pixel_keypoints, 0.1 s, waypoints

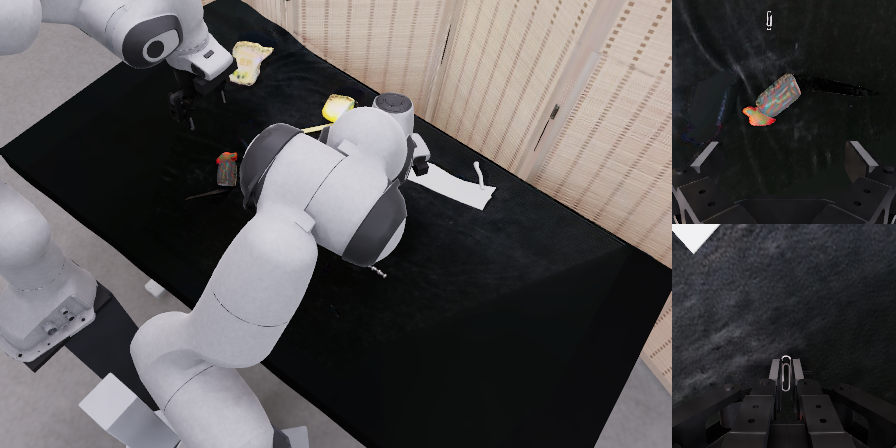R 108 -50 1347, 0 54 84, 34 79 -51, 7. L -275 -236 1211, 0 54 84, -60 68 -43, 85. Camera 1130, 0 -54 -84

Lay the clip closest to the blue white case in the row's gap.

R530415466528459468529469470 L359268500352357498389311501
